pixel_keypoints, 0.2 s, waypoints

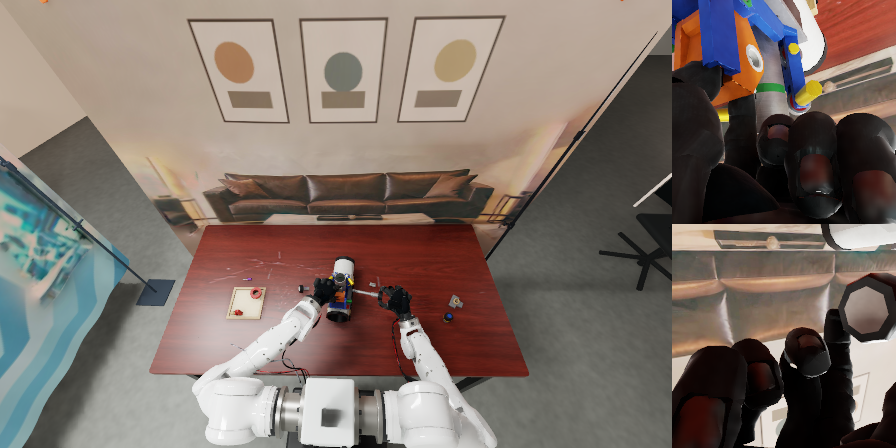R 192 307 1192, -68 4 73, -16 97 -20, 34, tips -56 -132 168, -28 -171 163, -30 -151 102, -14 -149 95, -2 -130 70. L 1 293 1165, 54 41 73, 12 -90 42, 14, tips -18 143 197, -6 156 185, -1 133 118, 2 131 100, 14 126 83. Camera 1282, -2 -63 -77

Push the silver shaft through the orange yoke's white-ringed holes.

R567616492543601490543616493t500500500i500500500l500500500 L484594500501600498500608502t500500500i500500500r500500500l500500500
